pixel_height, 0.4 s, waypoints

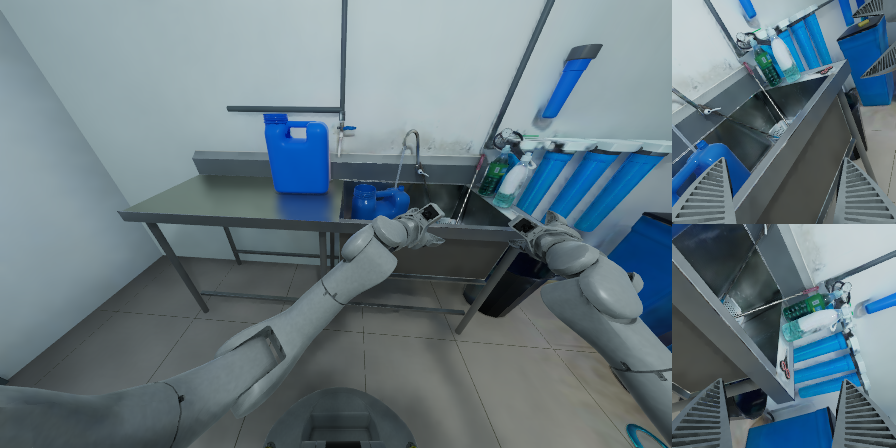R 630 339 500, 54 27 79, 46 -89 -1, 119. L 313 348 527, 68 34 66, 48 47 -74, 119. Base. Camera 806, 0 55 84, 100 -1 0

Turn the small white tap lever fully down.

R531229467 L428226458500500500500 B514486513
